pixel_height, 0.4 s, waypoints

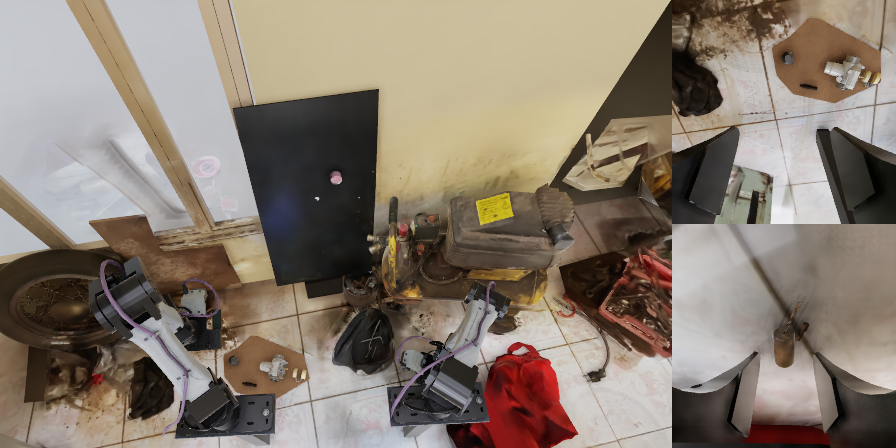R 296 1425 306, -17 98 5, 29 0 96, 51. L -396 1119 345, -1 91 41, 100 -1 4, 86. Camera 1443, -2 84 54, 100 2 0

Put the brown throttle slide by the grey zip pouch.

R436380017499500500499 L203341324500500500501
